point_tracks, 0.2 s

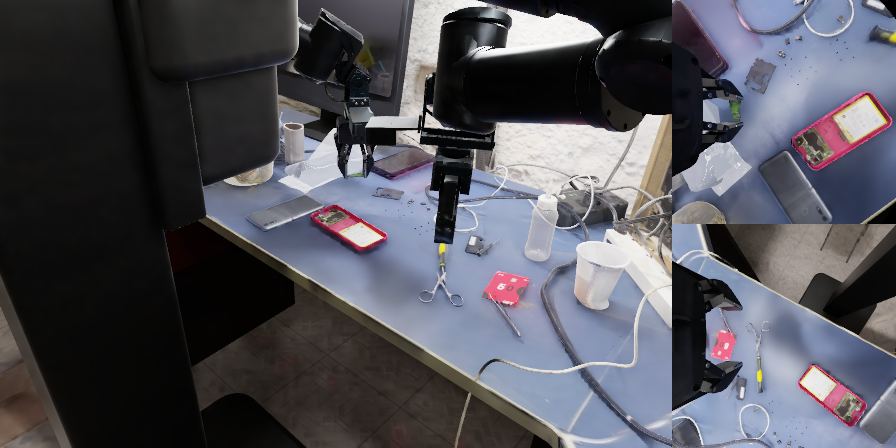R 168 5 774, 0 86 51, 25 -49 83, 80. L 43 -119 1135, 1 86 50, -100 5 -7, 37. Camera 516, 0 -86 -51
0: (454.4, 154.2, 0.713)
1: (443.1, 244.3, 0.732)
2: (447.6, 211.8, 0.816)
10: (355.9, 119.4, 1.074)
11: (342.5, 171.6, 1.133)
12: (367.7, 170.6, 1.137)

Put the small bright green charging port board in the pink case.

0: (454.4, 154.3, 0.713)
1: (443.2, 244.2, 0.732)
2: (447.6, 211.9, 0.815)
10: (355.7, 119.5, 1.075)
11: (343.8, 171.5, 1.134)
12: (366.0, 170.7, 1.137)
